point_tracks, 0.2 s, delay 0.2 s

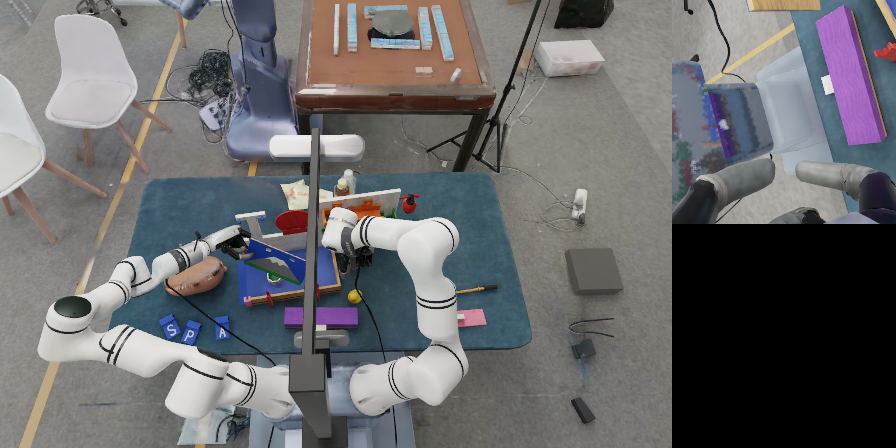R 25 145 1089, -32 87 36, 25 -29 92, 13, tips 3 99 117, -12 114 148, -15 79 83, -30 81 74, -49 81 77. L -231 85 1116, 92 39 8, 23 -70 68, 3, tips 1 97 112, 26 105 139, 27 71 84, 38 80 72, 51 86 60. Camera 1290, 0 -52 -85
0: (360.1, 238.9, 1.046)
1: (343.7, 278.9, 1.074)
2: (346.5, 273.9, 1.105)
3: (0.003, 0.099, 0.117)
4: (-0.012, 0.114, 0.148)
5: (-0.015, 0.079, 0.083)
6: (-0.030, 0.081, 0.074)
7: (-0.049, 0.081, 0.077)
10: (214.2, 237.7, 1.106)
11: (255.7, 251.1, 1.124)
12: (252.7, 257.2, 1.108)
13: (0.001, 0.097, 0.112)
14: (0.026, 0.105, 0.139)
15: (0.027, 0.071, 0.084)
16: (0.038, 0.080, 0.072)
17: (0.051, 0.086, 0.060)

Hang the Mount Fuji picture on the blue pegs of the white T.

0: (360.2, 238.9, 1.046)
1: (343.4, 279.5, 1.070)
2: (346.8, 273.4, 1.108)
3: (0.003, 0.100, 0.116)
4: (-0.012, 0.113, 0.148)
10: (198.4, 238.5, 1.135)
11: (240.7, 244.3, 1.146)
12: (238.7, 249.8, 1.134)
